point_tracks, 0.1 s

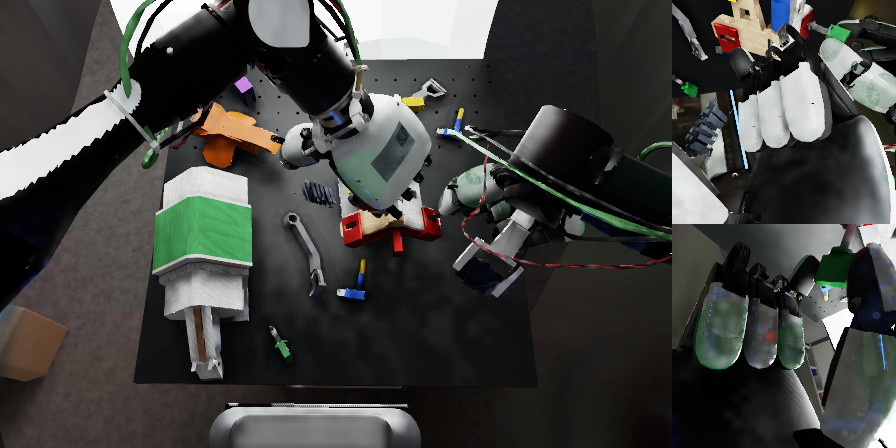R 146 -20 650, -55 -26 79, -78 -19 -60, 24, tips 40 95 68, 43 49 76, 23 76 1, 39 72 -12, 53 71 -25. L -8 -53 622, -49 49 72, 84 49 24, 65, tips 31 -118 78, 35 -30 88, 15 -76 10, 30 -76 -4, 44 -76 -15. Camera 700, -3 -39 -92
0: (546.0, 234.8, 0.555)
1: (471.1, 210.6, 0.664)
2: (447.2, 203.0, 0.637)
3: (0.040, 0.095, 0.068)
4: (0.043, 0.049, 0.076)
5: (0.023, 0.076, 0.001)
6: (0.039, 0.072, -0.012)
7: (0.053, 0.071, -0.025)
10: (388.8, 109.2, 0.536)
11: (360.2, 196.2, 0.632)
12: (297.1, 157.7, 0.612)
13: (0.031, -0.118, 0.078)
14: (0.035, -0.030, 0.088)
15: (0.015, -0.076, 0.010)
16: (0.030, -0.076, -0.004)
17: (0.044, -0.076, -0.015)

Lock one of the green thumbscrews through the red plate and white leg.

0: (542.8, 236.3, 0.557)
1: (464.3, 210.4, 0.660)
2: (449.4, 205.8, 0.643)
3: (0.040, 0.096, 0.068)
4: (0.043, 0.048, 0.076)
10: (388.8, 108.8, 0.535)
11: (362.2, 196.9, 0.632)
12: (295.3, 156.2, 0.611)
13: (0.031, -0.117, 0.078)
